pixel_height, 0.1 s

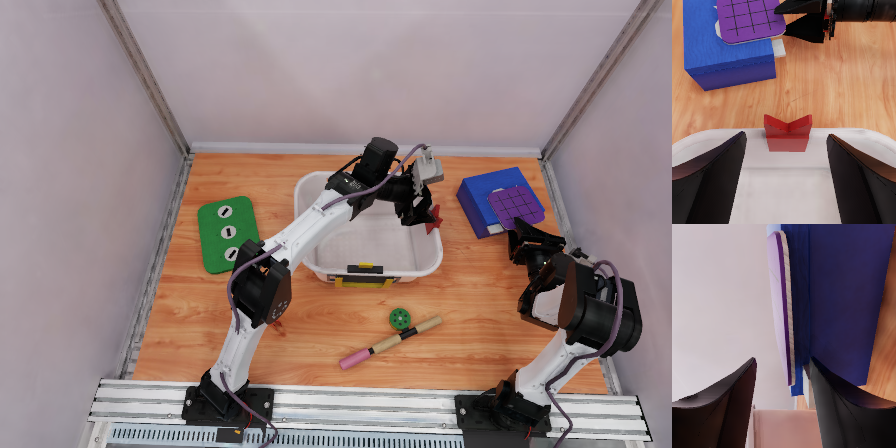R 457 874 502, 14 16 98, -2 99 -15, 42. L 205 749 489, 93 35 3, 3 0 -100, 64. Camera 970, -1 86 51, 100 1 0

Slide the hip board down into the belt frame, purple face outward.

R516228089498500501501 L428201244503500497501
